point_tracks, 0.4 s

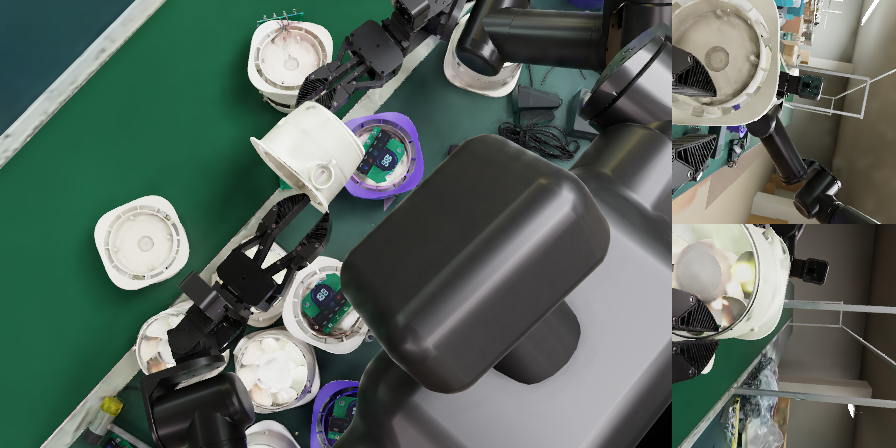R -46 -169 973, -79 61 -10, -62 -78 7, 6. L -32 -17 942, 67 -74 12, 73 62 -29, 34. Camera 1187, 0 -15 -99
0: (369.3, 58.4, 0.986)
1: (310.0, 114.0, 0.972)
2: (299.0, 100.0, 0.974)
10: (254.9, 275.9, 0.928)
11: (327.4, 223.8, 0.934)
12: (299.2, 200.1, 0.950)

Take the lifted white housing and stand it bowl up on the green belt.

0: (369.4, 58.1, 0.986)
1: (308.9, 112.0, 0.973)
2: (300.3, 101.4, 0.974)
10: (260.8, 269.7, 0.929)
11: (333.5, 218.0, 0.935)
12: (304.6, 193.8, 0.951)
